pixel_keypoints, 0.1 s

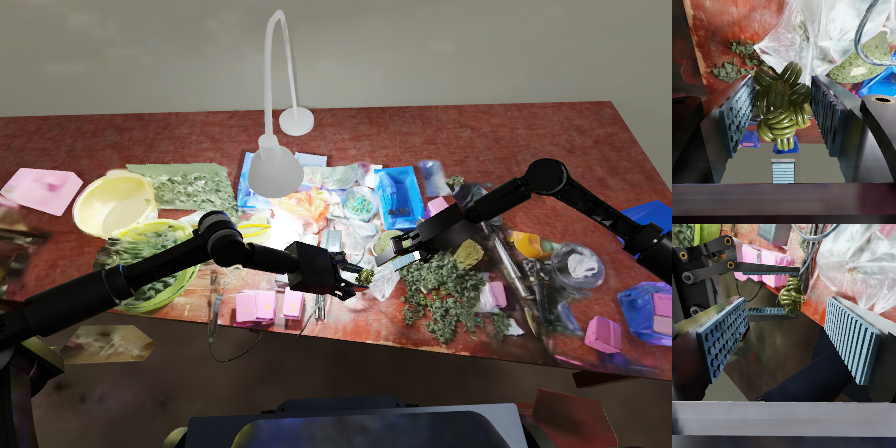R 118 87 789, -69 49 53, 69 24 68, 54. L 55 131 837, 69 24 68, -21 -84 51, 39. Camera 946, 0 -52 -85

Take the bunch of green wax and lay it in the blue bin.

R597520500541553497563562503 L487570501522576489524588512
